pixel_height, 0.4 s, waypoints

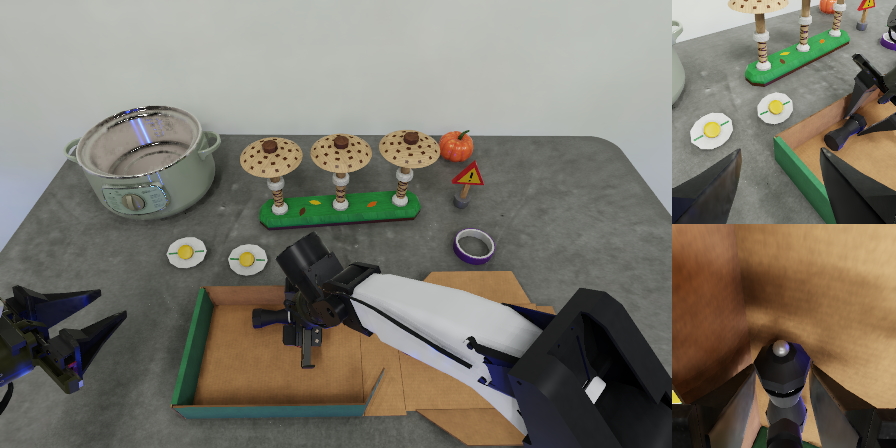R -76 582 298, -40 86 30, 1 33 -94, 33. L -282 419 224, 52 42 74, 82 0 -57, 49. Camera 605, 0 76 65, 100 0 0

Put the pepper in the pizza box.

R288310074500498499501 L104308185500500500501
